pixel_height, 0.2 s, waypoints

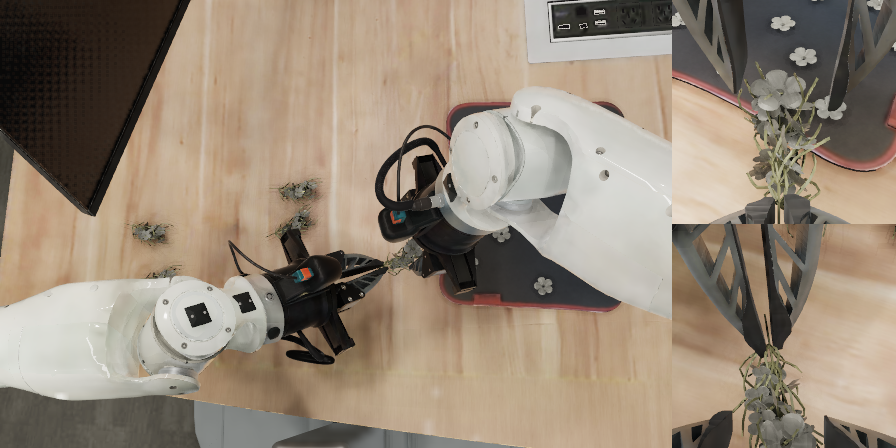R -31 739 150, -41 91 -12, -27 1 96, 33. L -84 767 130, 69 64 33, 43 0 -90, 4. Camera 842, -16 96 24, 99 17 0

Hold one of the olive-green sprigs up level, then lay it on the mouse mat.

R434247097501502500501 L374270075500500500496
